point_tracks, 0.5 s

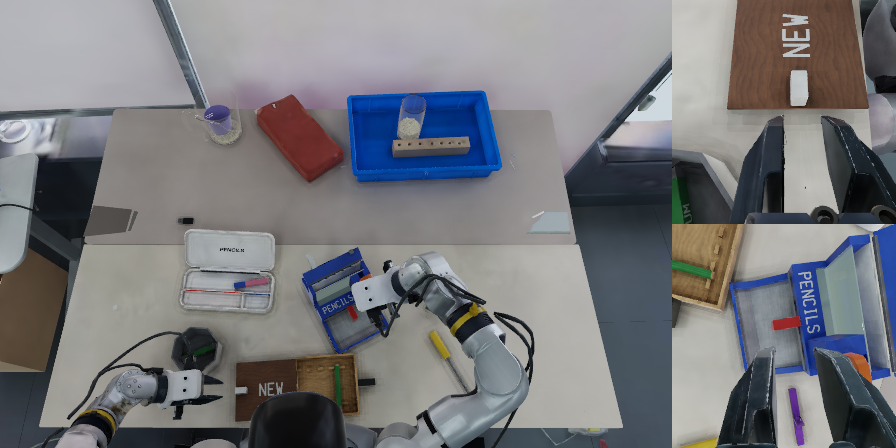R 65 146 892, -49 40 77, -32 -91 27, 20. L -230 326 920, 76 22 61, 6 91 -41, 20. Camera 1039, 0 -42 -91
0: (408.9, 281.5, 0.800)
1: (373.8, 311.1, 0.887)
2: (366.6, 290.9, 0.898)
10: (157.5, 390.1, 0.847)
11: (218.0, 401.6, 0.912)
12: (218.9, 380.1, 0.928)

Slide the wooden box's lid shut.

0: (425.6, 319.7, 0.828)
1: (381.5, 346.3, 0.902)
2: (376.3, 325.5, 0.915)
10: (157.5, 390.2, 0.847)
11: (218.0, 401.6, 0.912)
12: (218.8, 380.0, 0.928)
